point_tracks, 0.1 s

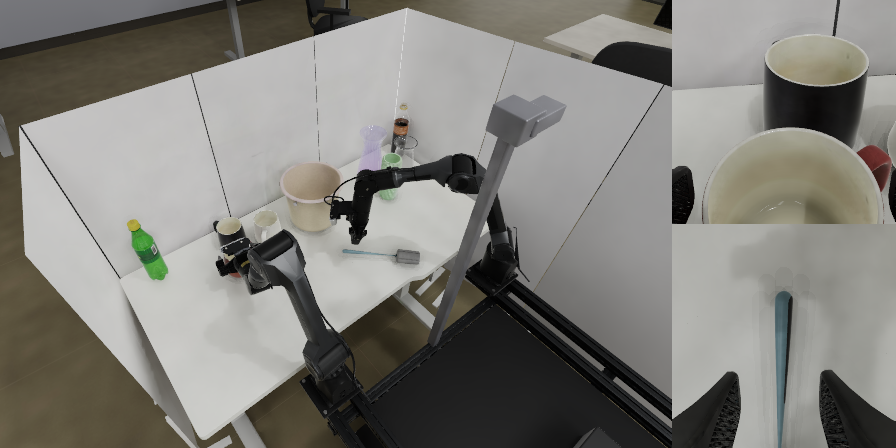R 61 38 1264, -9 70 71, 5 -71 70, 39. L -311 90 1246, -47 -29 83, 86 -37 36, 97. Camera 1049, 0 -69 -72
0: (360.4, 208.5, 1.179)
1: (355.1, 242.9, 1.243)
2: (355.4, 229.2, 1.285)
10: (247.5, 267.4, 1.146)
11: (253.9, 245.4, 1.267)
12: (218.5, 260.4, 1.225)

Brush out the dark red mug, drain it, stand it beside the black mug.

0: (360.4, 208.5, 1.179)
1: (355.0, 243.0, 1.243)
2: (355.4, 229.1, 1.285)
10: (248.5, 270.8, 1.152)
11: (255.6, 249.6, 1.275)
12: (219.7, 265.1, 1.233)
